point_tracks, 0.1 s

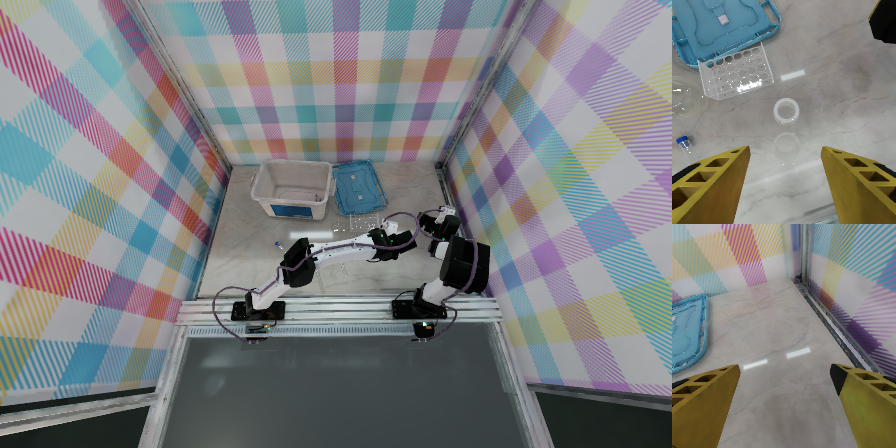R 425 -27 1025, 15 -54 83, 97 25 -2, 93. L 184 82 929, 16 -3 99, 96 24 -15, 68. Camera 963, -2 -51 -86
0: (439.9, 233.5, 0.926)
1: (421.3, 214.5, 1.026)
2: (446.8, 220.9, 1.024)
10: (384.0, 249.2, 0.810)
11: (394.0, 247.8, 0.922)
12: (371.9, 242.1, 0.935)

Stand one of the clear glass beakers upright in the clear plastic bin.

0: (439.9, 233.4, 0.926)
1: (421.4, 214.4, 1.026)
2: (446.8, 220.9, 1.024)
10: (383.7, 248.4, 0.808)
11: (393.6, 246.2, 0.920)
12: (371.4, 240.7, 0.933)
